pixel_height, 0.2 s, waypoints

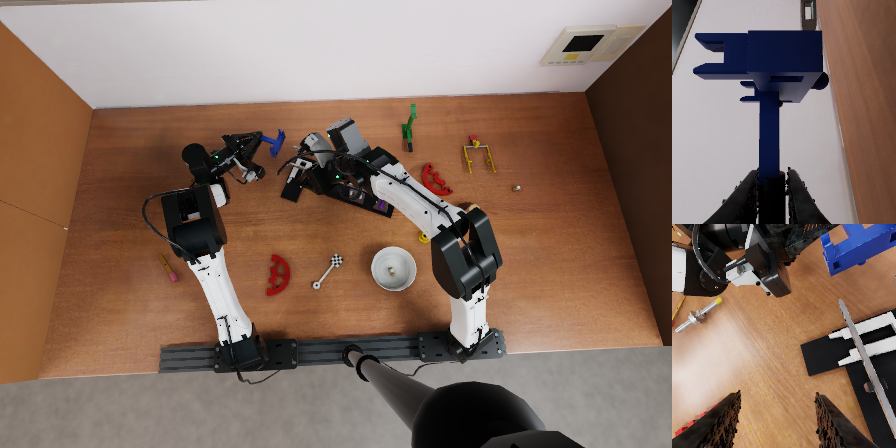R -72 788 379, -73 67 15, 53 41 74, 40. L -208 839 529, 77 -1 64, -1 100 2, 13. Camera 949, 0 95 31, 100 0 0

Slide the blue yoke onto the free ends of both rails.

R306178162501500500499 L263143096498501500487
